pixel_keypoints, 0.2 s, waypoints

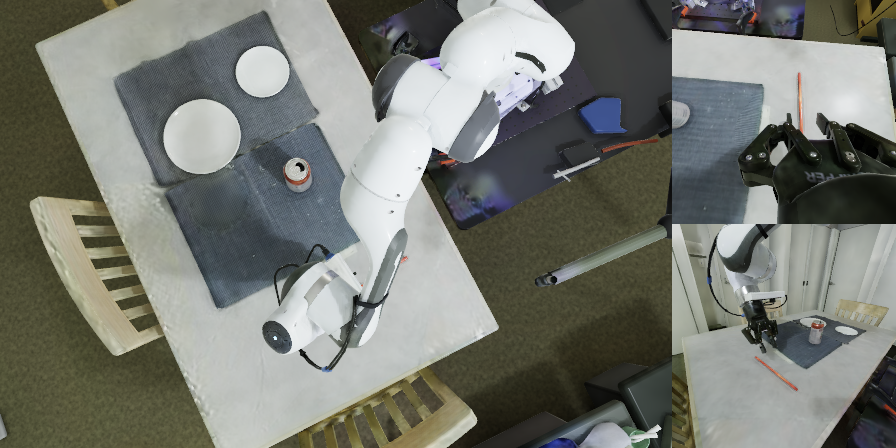R 51 144 1316, 47 -19 86, 55 83 -11, 48. Camera 1410, 1 -13 -99

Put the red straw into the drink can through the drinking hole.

R499618505516579503530611504
